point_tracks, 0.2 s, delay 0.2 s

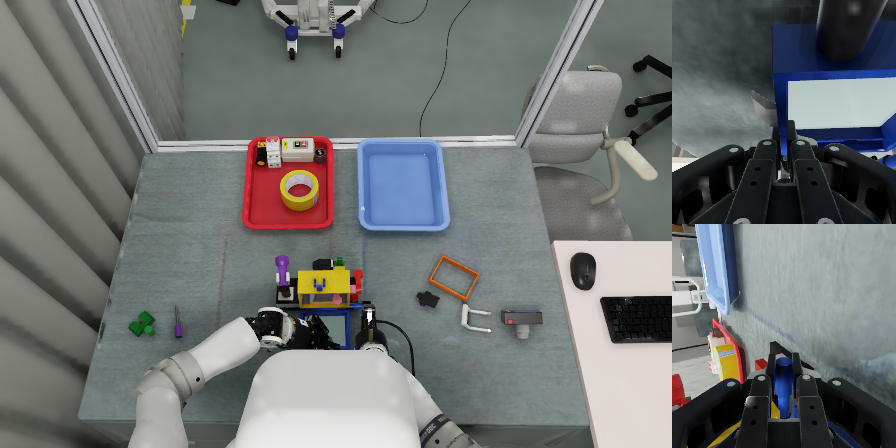R 78 213 1315, -2 -50 86, 0 86 50, 17. L -4 303 1273, 69 37 62, -1 -85 52, 7. Camera 1292, 0 -49 -87
0: (370.2, 341.1, 1.211)
1: (366.8, 302.2, 1.305)
2: (366.4, 313.8, 1.324)
10: (298.4, 336.0, 1.198)
11: (334.2, 342.3, 1.280)
12: (334.2, 353.1, 1.266)

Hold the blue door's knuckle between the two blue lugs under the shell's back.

0: (369.6, 342.2, 1.206)
1: (366.0, 301.0, 1.297)
2: (365.5, 316.7, 1.323)
10: (298.4, 336.1, 1.198)
11: (334.2, 343.7, 1.278)
12: (334.2, 351.7, 1.268)
